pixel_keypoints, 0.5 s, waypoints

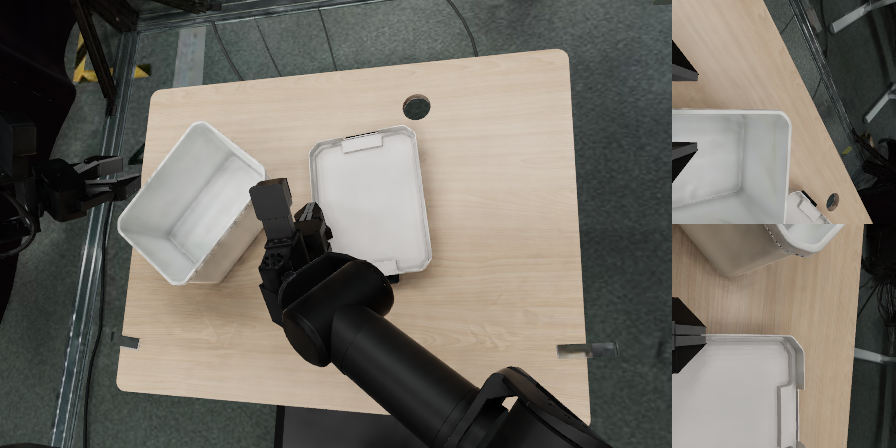R -39 -18 817, 13 -49 86, 96 -15 -23, 1. L -336 -79 783, 65 -31 70, 72 56 -41, 46. Camera 811, -26 -21 -94

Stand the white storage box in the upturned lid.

R465544520475488517485486518 L210456500302444499278408502
